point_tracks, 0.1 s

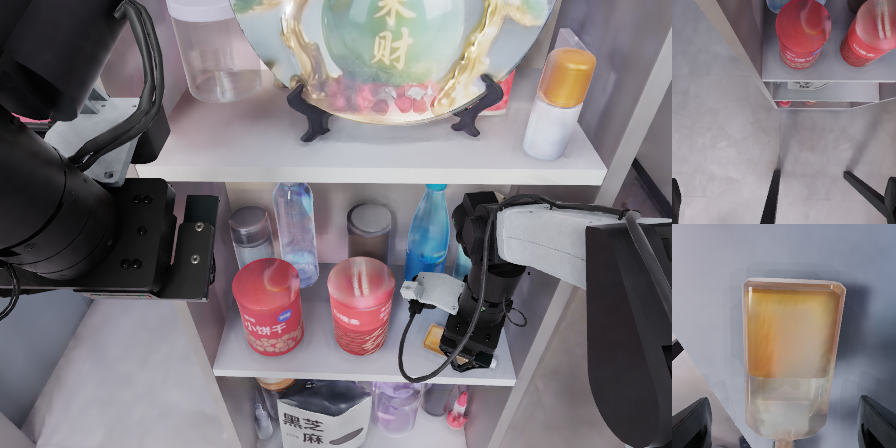R 187 173 685, -2 70 72, 43 -64 64, 72. L -146 33 348, 3 34 94, 100 1 -4, 98. Camera 625, -3 -74 -67
0: (486.1, 294.9, 0.599)
1: (456.8, 370.3, 0.655)
2: (473.2, 319.5, 0.714)
10: (35.3, 209.2, 0.235)
11: (217.6, 270.0, 0.346)
12: (59.7, 267.8, 0.350)

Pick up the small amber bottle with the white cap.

0: (485.7, 297.5, 0.605)
1: (456.6, 372.2, 0.662)
2: (472.9, 321.4, 0.721)
10: (35.3, 209.2, 0.235)
11: (217.6, 269.9, 0.346)
12: (59.7, 267.8, 0.350)
